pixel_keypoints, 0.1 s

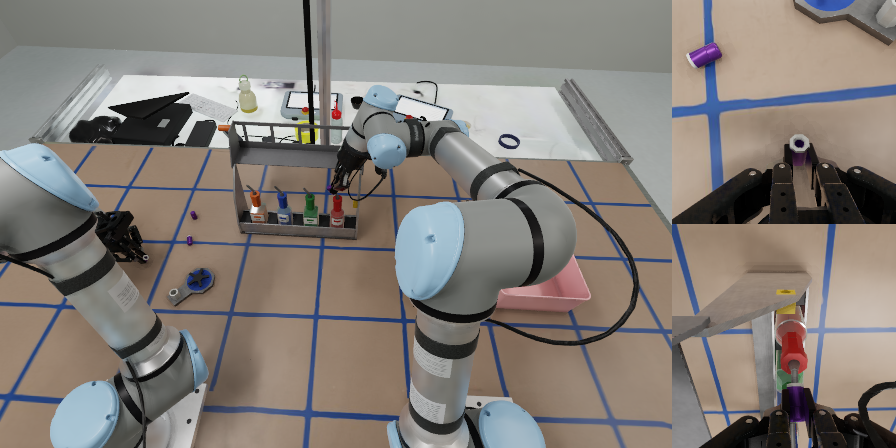R -5 -105 1037, -36 58 73, -4 77 -63, 16. L -594 105 1090, 39 62 68, -13 77 -63, 16. Camera 949, 1 -63 -78

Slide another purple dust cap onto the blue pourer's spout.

R515405502500444497499451507 L286514488306554503310546494
